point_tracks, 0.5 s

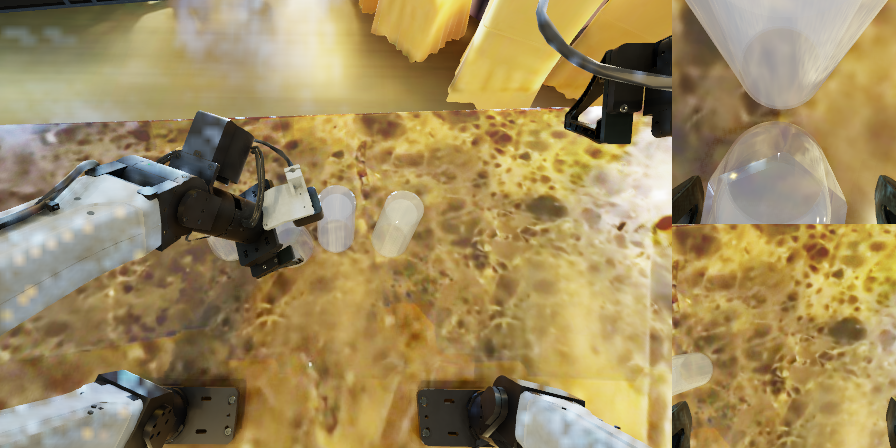R 269 -98 290, 2 -9 100, 100 0 -2, 96. L -75 18 510, 47 22 85, 32 86 -40, 83. Camera 544, 1 -40 -92
0: (833.9, 61.8, 0.171)
1: (567.0, 116.9, 0.292)
2: (697.6, 116.2, 0.289)
10: (232.4, 217.8, 0.407)
11: (297.5, 265.0, 0.489)
12: (280.6, 208.3, 0.530)

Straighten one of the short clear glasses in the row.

0: (834.3, 61.4, 0.171)
1: (566.7, 116.8, 0.291)
2: (698.2, 115.9, 0.289)
10: (232.0, 217.2, 0.408)
11: (293.8, 256.4, 0.497)
12: (280.6, 214.0, 0.527)
